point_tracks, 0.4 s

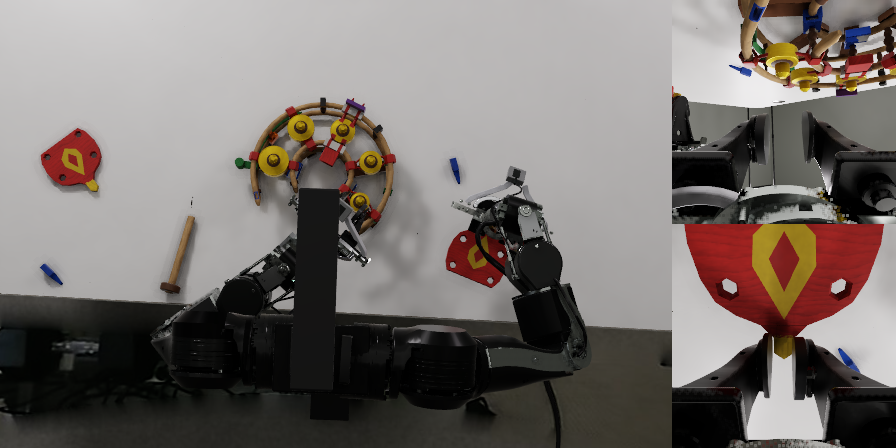R 280 -3 1497, 6 -2 100, -92 -38 5, 16. L 32 -35 1442, 55 -59 60, -76 -65 5, 31. Camera 1560, 0 -15 -99
0: (501.5, 223.2, 1.377)
1: (501.5, 226.0, 1.496)
2: (482.9, 218.3, 1.498)
10: (315.4, 245.4, 1.370)
11: (343.4, 194.0, 1.444)
12: (365.6, 213.1, 1.441)

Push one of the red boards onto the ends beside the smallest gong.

0: (513.5, 215.0, 1.373)
1: (521.9, 203.7, 1.485)
2: (510.7, 201.1, 1.489)
10: (315.5, 245.5, 1.371)
11: (343.3, 194.0, 1.444)
12: (365.9, 213.3, 1.441)
